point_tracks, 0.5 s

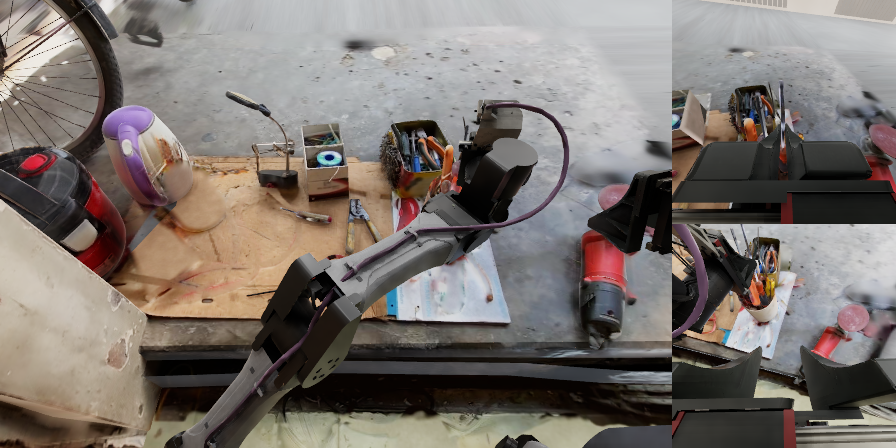R 389 -11 502, -21 -36 91, 97 -19 15, 59. L 263 -130 669, 22 -74 64, 97 8 -23, 6. Camera 700, -2 -59 -80
0: (717.2, 253.2, 0.393)
1: (591.3, 221.4, 0.496)
2: (639.9, 210.6, 0.508)
10: (480.4, 198.3, 0.592)
11: (485.4, 153.8, 0.666)
12: (470.5, 153.3, 0.672)

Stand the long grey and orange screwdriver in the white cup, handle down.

0: (717.2, 253.1, 0.393)
1: (591.0, 221.2, 0.496)
2: (640.2, 210.3, 0.508)
10: (477.6, 201.5, 0.598)
11: (481.0, 157.8, 0.674)
12: (469.7, 157.3, 0.678)
